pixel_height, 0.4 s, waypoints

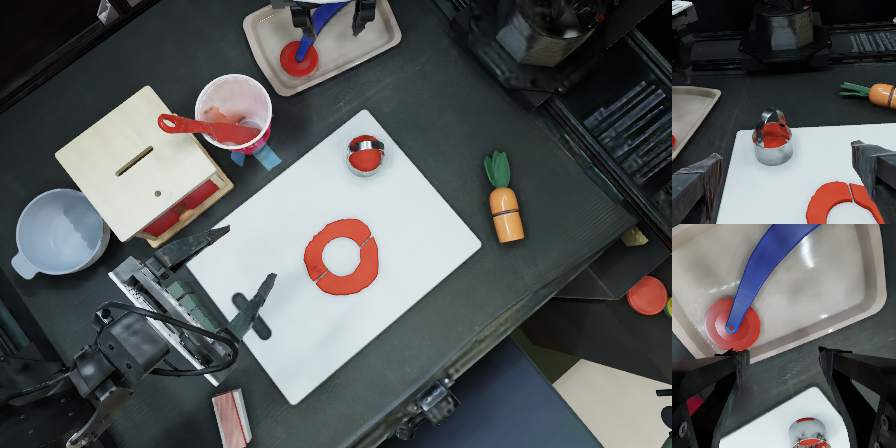R 0 608 355, 2 100 0, 100 -2 6, 50. L -95 492 31, 70 15 69, 70 5 -72, 62. Camera 693, 0 99 13, 100 0 0

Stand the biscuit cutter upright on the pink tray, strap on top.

R343058106500445501500 L245257201500500500500
